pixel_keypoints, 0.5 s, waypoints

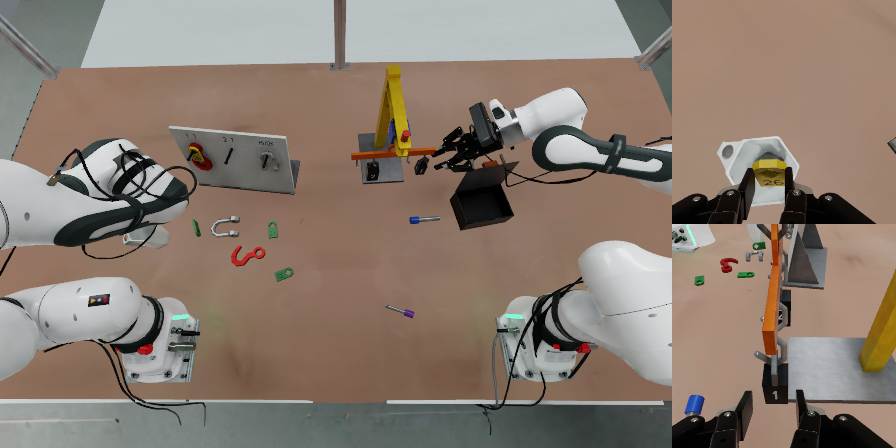R 301 -190 917, -78 29 55, -8 -93 36, 41. L -548 -16 825, -32 7 95, 62 -74 26, 28. Camera 935, -1 -36 -93

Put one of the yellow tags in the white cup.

R642380500602421498598391501 L279483517296489508290498515
